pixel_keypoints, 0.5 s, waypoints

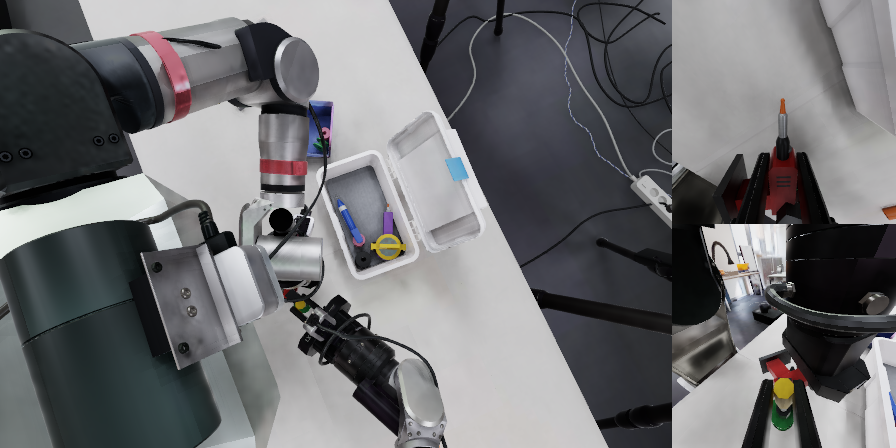R -64 157 754, -75 -52 41, 62 -77 16, 18. L -85 99 825, -1 19 98, 98 21 -3, 26. Camera 918, 0 -15 -99

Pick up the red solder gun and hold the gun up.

R514681517464628517471615514 L454563500464572500455569499
